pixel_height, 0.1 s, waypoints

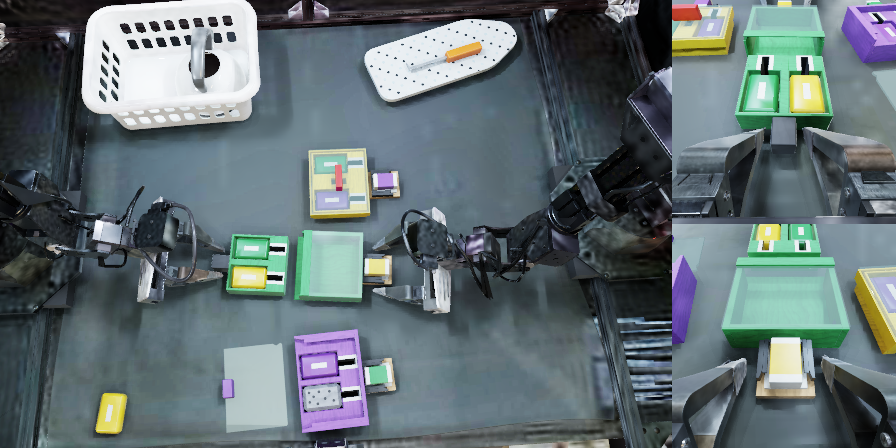R 69 812 225, -85 53 3, 3 0 100, 61. L -184 806 234, 82 57 -3, -3 -1 -100, 32. Camera 831, 0 94 34, 100 0 0

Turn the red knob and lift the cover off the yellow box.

R380267022500500500501 L217260027501500500504
